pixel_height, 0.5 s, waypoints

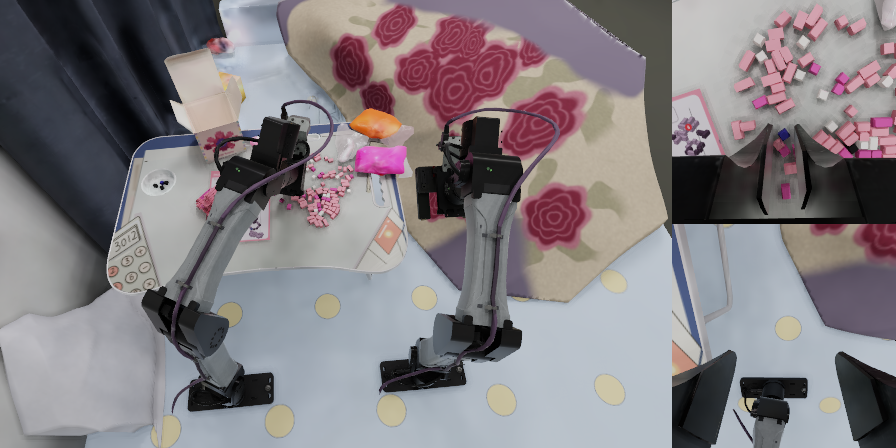R 215 675 410, -5 89 45, 100 2 6, 87. L -104 683 499, 16 71 68, 97 1 -24, 19. Camera 702, -1 87 50, 100 2 0

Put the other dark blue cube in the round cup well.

R444213027500500500501 L295181020501500499499
